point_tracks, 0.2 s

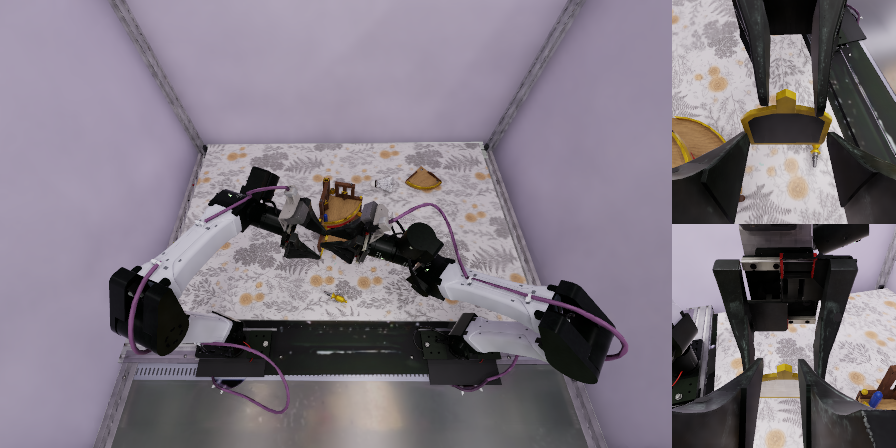R -17 32 666, -96 -28 2, 26 -82 51, 29. L -38 47 708, 94 33 8, -26 83 -49, 64. Camera 858, -2 -51 -86
0: (378.9, 253.0, 0.663)
1: (325.7, 247.1, 0.653)
2: (331.4, 229.1, 0.678)
10: (273.7, 227.0, 0.699)
11: (315.6, 258.6, 0.688)
12: (325.3, 229.0, 0.729)

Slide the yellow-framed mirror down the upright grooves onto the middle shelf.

0: (378.8, 253.1, 0.663)
1: (325.6, 247.3, 0.653)
2: (331.4, 229.1, 0.678)
10: (273.7, 227.0, 0.699)
11: (318.1, 251.0, 0.698)
12: (323.0, 236.0, 0.719)
